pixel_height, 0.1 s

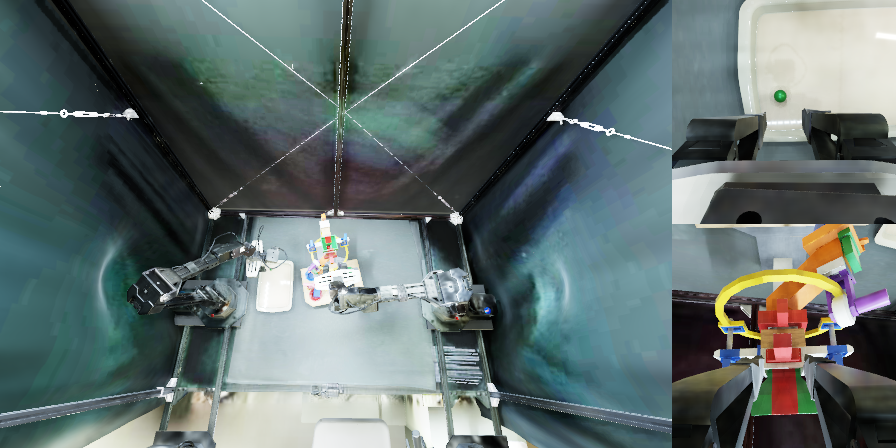R 11 979 320, -14 71 69, -98 -1 -18, 27. L -280 1177 372, 26 96 -2, -2 -1 -100, 28. Camera 1240, 2 90 44, 100 -2 0

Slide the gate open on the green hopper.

R333263256500501500499 L265266063500500500501
